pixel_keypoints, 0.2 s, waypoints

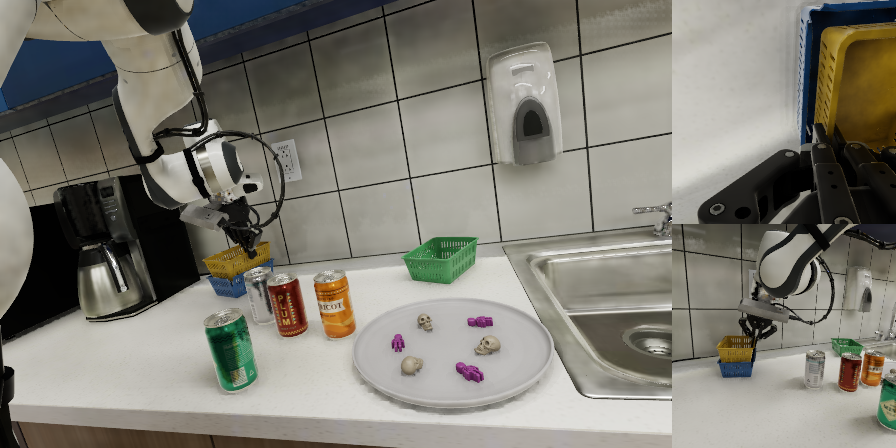R -220 76 917, 19 84 51, -80 -16 58, 7. Camera 287, -20 -97 -17

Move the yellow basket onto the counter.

R398481492415543492410540487
